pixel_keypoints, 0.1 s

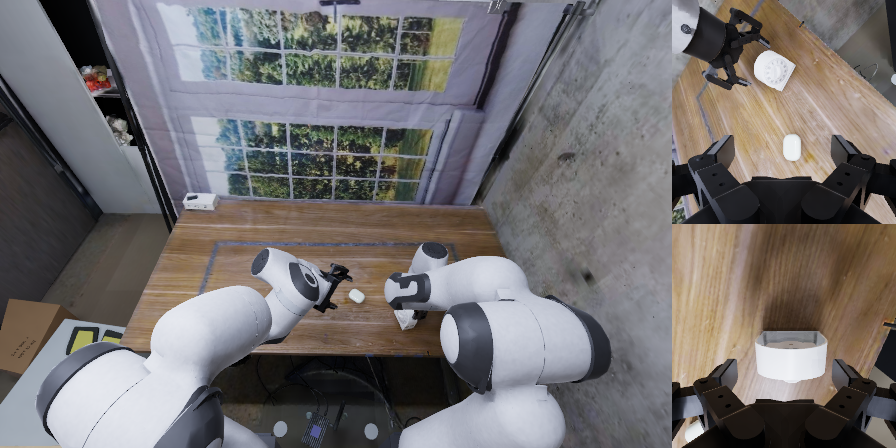R 257 284 1093, -3 66 75, 28 73 -62, 85. L 19 211 963, 60 38 70, -51 86 -3, 85. Camera 1090, 3 -67 -74

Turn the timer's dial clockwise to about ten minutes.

R584591476569597481583642472 L481587502497625502516578502
